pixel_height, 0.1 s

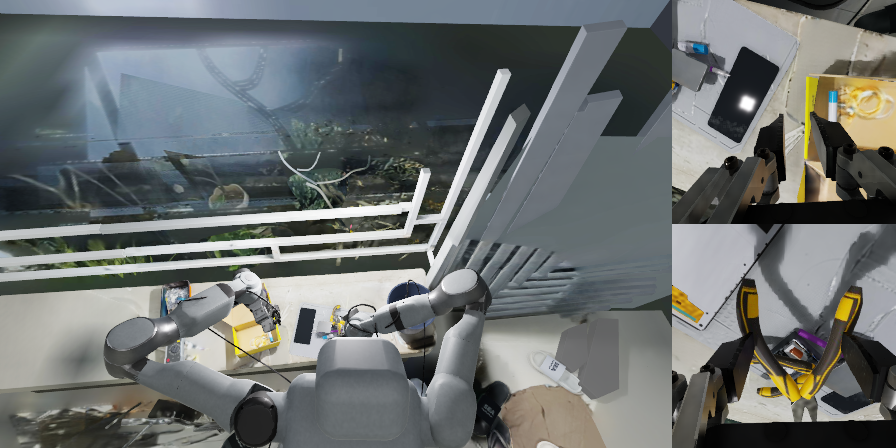R 54 1407 425, -12 96 25, -82 4 -57, 65. L -216 1323 432, 19 98 -5, -89 16 -43, 20. Camera 1470, 0 83 56, 100 -1 0

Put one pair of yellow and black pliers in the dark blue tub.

R348333073500500500459 L278324153503500499501
